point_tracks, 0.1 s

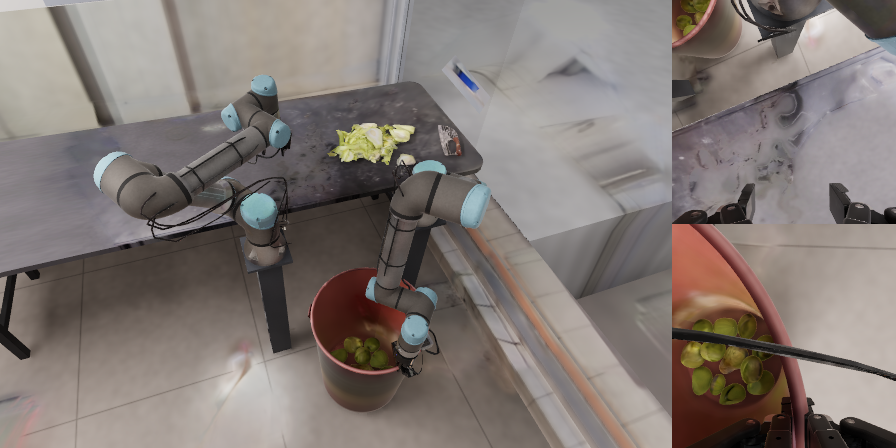R 222 499 1523, -4 63 78, 37 73 -57, 10. L -227 -261 1589, -3 52 85, -100 -7 1, 64. Camera 1251, 2 -66 -75
0: (405.3, 353.4, 1.430)
1: (397.8, 363.1, 1.532)
2: (401.8, 371.1, 1.515)
10: (270.4, 129.0, 1.486)
11: (262.3, 151.5, 1.589)
12: (285.1, 153.1, 1.588)

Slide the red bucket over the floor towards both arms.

0: (412.3, 356.4, 1.424)
1: (405.0, 367.6, 1.522)
2: (407.9, 372.9, 1.510)
10: (270.3, 128.9, 1.486)
11: (262.2, 151.4, 1.589)
12: (285.1, 153.1, 1.588)
